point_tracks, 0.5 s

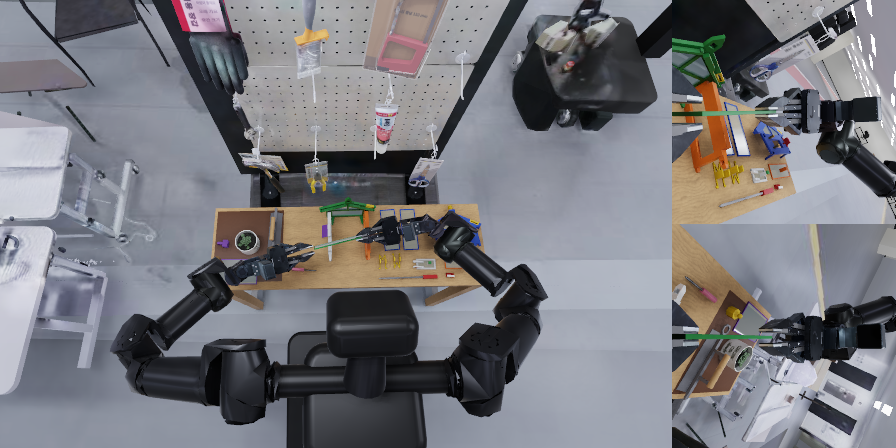R 78 40 1137, -96 21 20, -23 -97 -11, 4. L -86 81 1121, 92 -25 31, 23 97 11, 16. Camera 1354, 0 -32 -95
0: (398.7, 228.9, 1.112)
1: (361.8, 240.5, 1.138)
2: (360.0, 233.1, 1.135)
10: (270.6, 261.2, 1.083)
11: (309.6, 255.7, 1.123)
12: (306.9, 244.7, 1.119)

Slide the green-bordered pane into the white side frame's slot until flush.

0: (398.7, 228.9, 1.113)
1: (361.6, 239.8, 1.138)
2: (360.2, 233.7, 1.136)
10: (275.9, 260.1, 1.090)
11: (314.4, 254.5, 1.129)
12: (311.7, 243.5, 1.125)
